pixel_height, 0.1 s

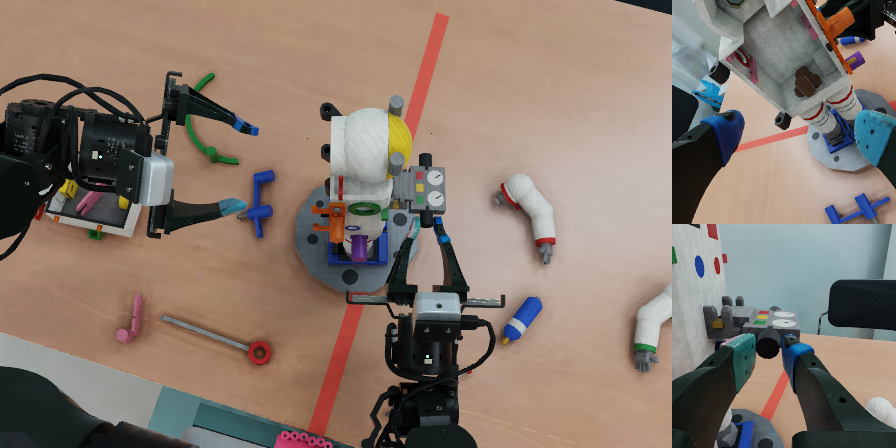R 97 742 241, 3 -24 97, 100 2 -2, 15. L -96 682 284, 96 27 -4, -19 58 -79, 69. Camera 912, 0 95 31, 100 0 0

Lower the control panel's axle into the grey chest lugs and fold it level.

R426241167500500500512 L242171220491487503460
